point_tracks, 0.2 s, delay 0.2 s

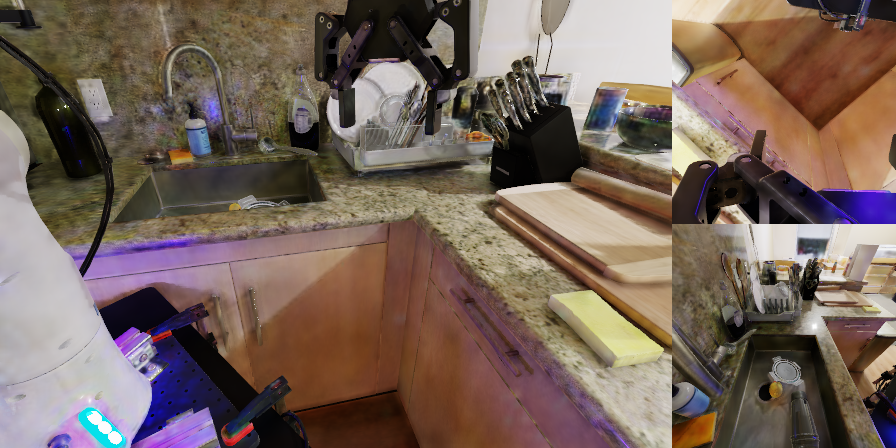R 51 -92 329, 5 89 46, -82 -23 53, 89. Camera 366, -1 -87 -49
0: (389.7, -16.6, 0.274)
1: (441.2, 135.8, 0.300)
2: (341.7, 127.3, 0.358)

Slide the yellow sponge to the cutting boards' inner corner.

0: (545.8, 34.7, 0.302)
1: (565.1, 167.8, 0.348)
2: (456.6, 154.9, 0.378)
